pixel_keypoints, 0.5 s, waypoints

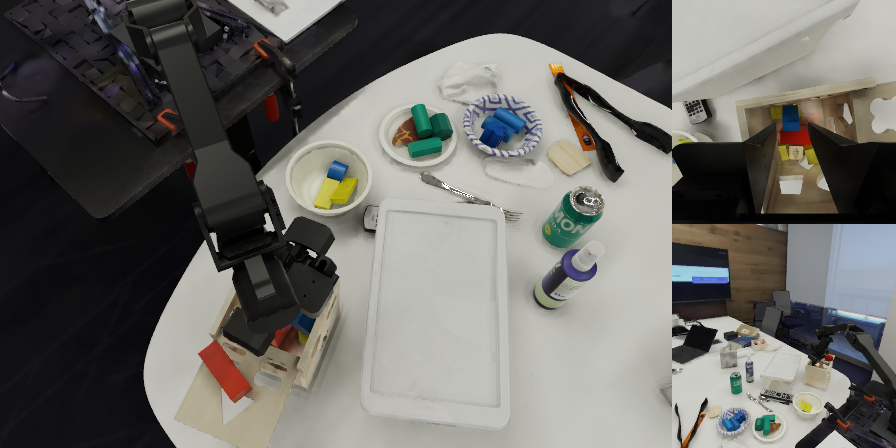R -53 113 743, 28 52 81, -50 80 -33, 36. Camera 845, 0 -47 -88

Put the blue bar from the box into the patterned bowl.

R433583551472603549458659545
